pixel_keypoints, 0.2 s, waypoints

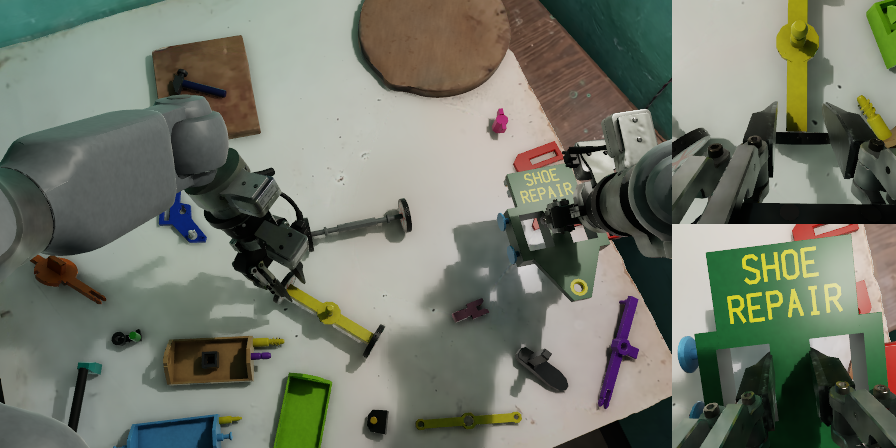R 298 -7 845, -5 8 100, 98 -19 7, 26. L -60 92 889, 37 62 69, -52 76 -40, 33. Camera 922, 0 -33 -94

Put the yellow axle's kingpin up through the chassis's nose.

R758479500710494501723491499 L425526508453621508471582506
